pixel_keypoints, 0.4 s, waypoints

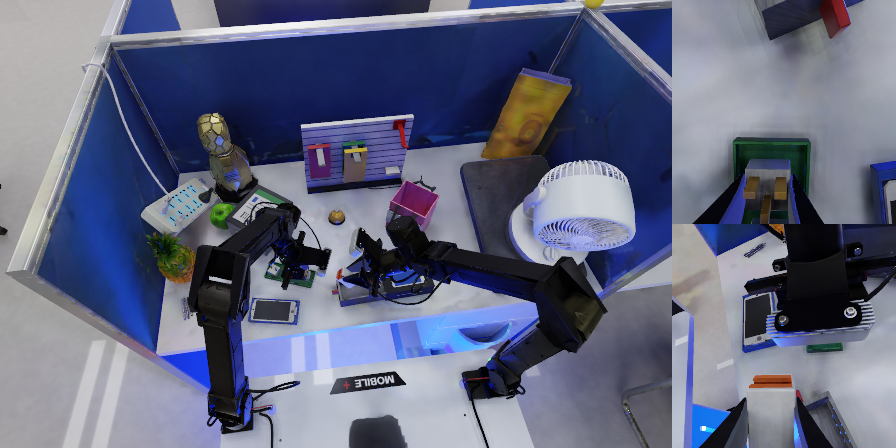R 30 122 885, -85 29 44, 17 -65 75, 26. L -88 135 1006, 30 59 75, -23 80 -55, 26. Camera 939, 0 -56 -83

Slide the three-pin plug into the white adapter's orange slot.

R558557500512580511513571489 L445537436478581415480572404
